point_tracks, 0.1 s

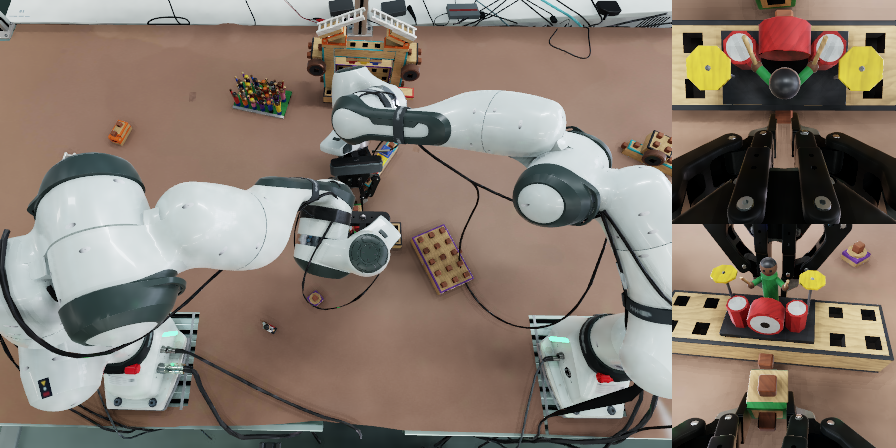R 51 -46 1088, 6 85 52, -100 8 -2, 32. L 59 76 1049, 1 7 100, 100 1 -1, 14. Camera 1044, -1 -33 -95
0: (353.2, 165.8, 1.026)
1: (364.6, 206.1, 1.089)
2: (345.6, 207.7, 1.088)
10: (361.1, 253.3, 0.929)
11: (365.1, 253.2, 1.048)
12: (352.1, 253.1, 1.049)

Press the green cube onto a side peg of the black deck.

0: (355.0, 168.4, 1.018)
1: (359.7, 209.2, 1.082)
2: (352.1, 209.9, 1.081)
10: (361.1, 253.4, 0.929)
11: (362.5, 253.2, 1.049)
12: (354.7, 253.2, 1.049)
